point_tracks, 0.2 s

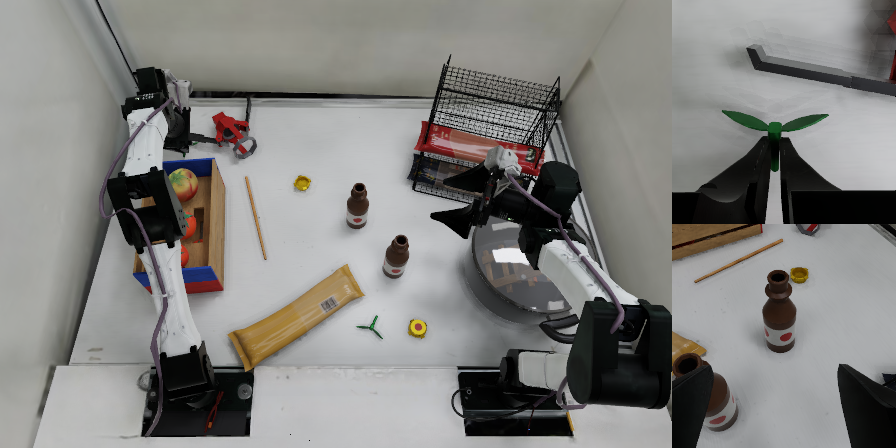R 209 -51 885, -92 -30 26, 40 -80 45, 80. L -379 -193 1140, -2 -2 100, 100 3 2, 7. Camera 951, 1 -49 -87
0: (506.8, 216.0, 0.853)
1: (436.2, 217.9, 0.862)
2: (451.2, 177.9, 0.907)
10: (167.0, 138.5, 1.020)
11: (189.4, 146.6, 1.140)
12: (178.6, 146.3, 1.140)

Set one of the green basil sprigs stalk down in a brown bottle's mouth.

0: (506.8, 216.0, 0.853)
1: (436.3, 217.8, 0.862)
2: (451.1, 178.0, 0.907)
10: (166.2, 137.0, 1.012)
11: (187.5, 145.7, 1.132)
12: (179.4, 145.4, 1.132)
